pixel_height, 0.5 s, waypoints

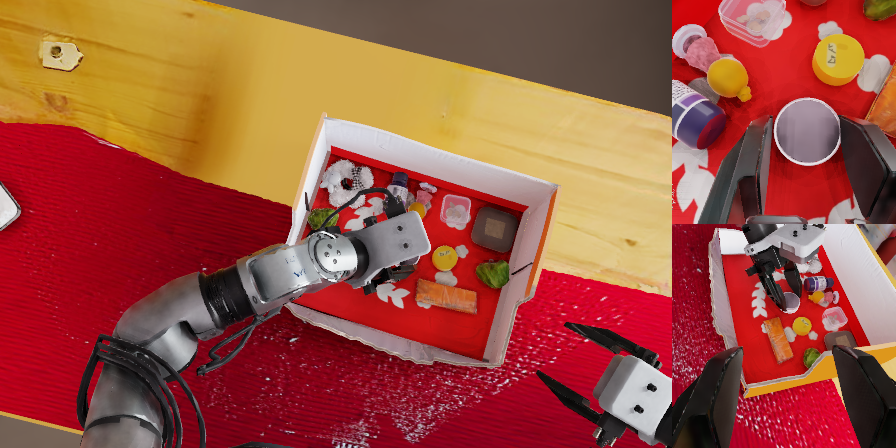R 219 659 20, -66 54 51, 53 -15 84, 48. L 88 835 151, 66 73 20, 29 0 -96, 37. Camera 857, 0 98 22, 100 0 0

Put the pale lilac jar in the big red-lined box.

R562353198501501500501 L407250025500500499463
